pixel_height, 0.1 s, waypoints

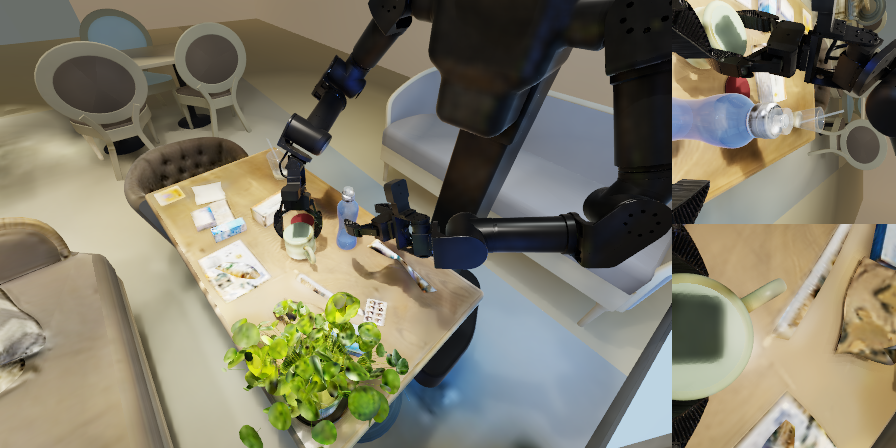R -120 689 649, 0 91 -42, -100 1 3, 101. L 69 570 640, -53 39 75, 82 0 58, 105. Camera 752, 0 69 72, 100 0 0

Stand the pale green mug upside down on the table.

R298239064500500501469 L359214182500500500499
